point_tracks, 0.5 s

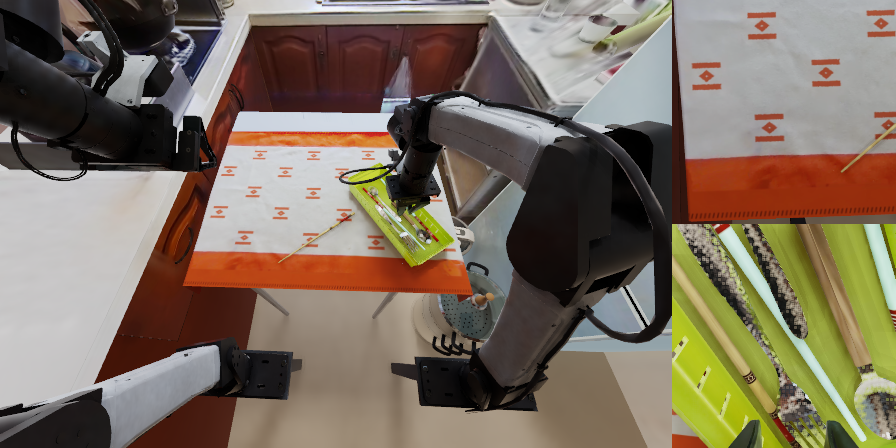R 164 -34 568, 4 56 83, 99 -12 3, 23. L -233 -95 344, 4 4 100, 100 2 -4, 98. Camera 558, -2 -49 -87
0: (416.2, 172.8, 0.469)
1: (395.6, 210.9, 0.568)
2: (413.1, 208.7, 0.569)
10: (84.8, 119.2, 0.224)
11: (215.5, 159.3, 0.341)
12: (136.4, 158.3, 0.346)

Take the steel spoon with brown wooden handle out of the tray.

0: (430.4, 180.6, 0.492)
1: (408.9, 216.4, 0.589)
2: (421.8, 208.6, 0.600)
